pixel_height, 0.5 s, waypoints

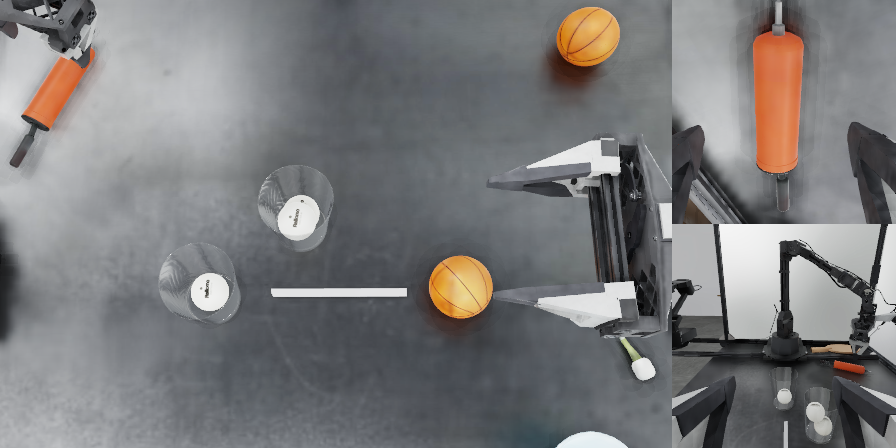R 123 549 150, -100 0 -1, -1 -1 100, 79. L -321 715 415, -1 100 -3, 91 0 -41, 80. Camera 793, -1 96 28, 100 1 0

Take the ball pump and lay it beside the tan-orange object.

R507237244500500500501 L041026104503500499501
